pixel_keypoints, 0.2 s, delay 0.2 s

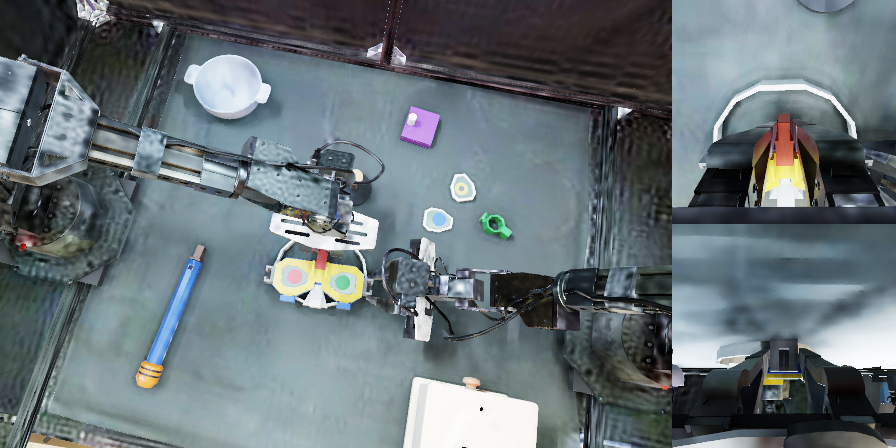R 62 105 703, -81 5 59, -13 96 -27, 26. L -20 37 704, -1 27 96, 99 16 -3, 9. Camera 727, 1 -27 -96

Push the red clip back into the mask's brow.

R607597501539584496537602506 L487498503493528503482526502
